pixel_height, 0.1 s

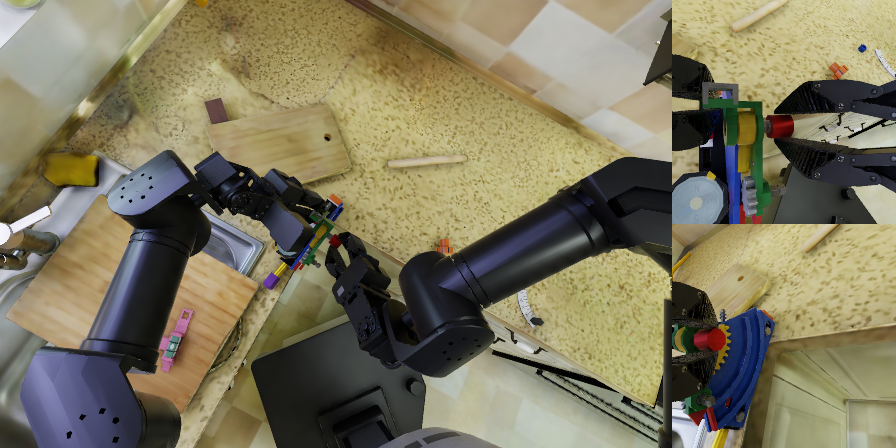R 99 667 95, -16 78 61, -54 45 -72, 22. L 65 687 162, 63 78 1, -53 45 -72, 6. Camera 799, 14 97 19, 99 -14 0

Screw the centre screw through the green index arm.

R336242133500500501478 L320212112500500500494
